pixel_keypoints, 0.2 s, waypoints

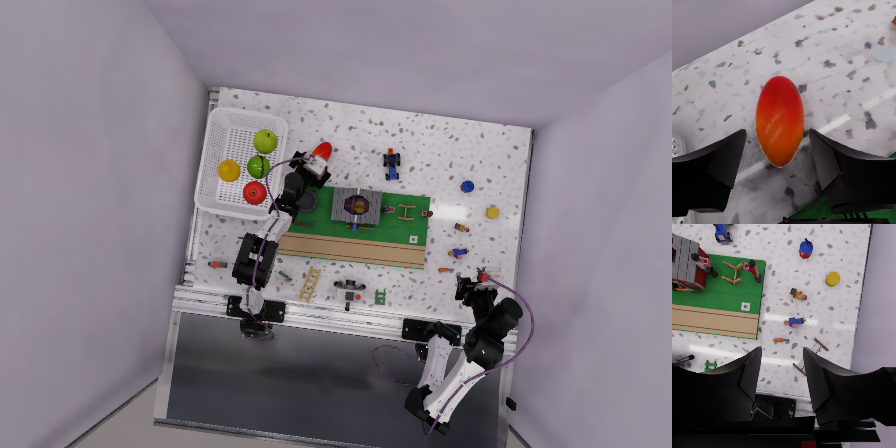R 385 157 1184, -1 -73 68, 100 -2 0, 52. L -72 -215 1413, 46 -78 42, 83 55 12, 84. Camera 1429, -1 -4 -100

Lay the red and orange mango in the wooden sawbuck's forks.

R643636499618582499646581500 L466439498495410495472388495
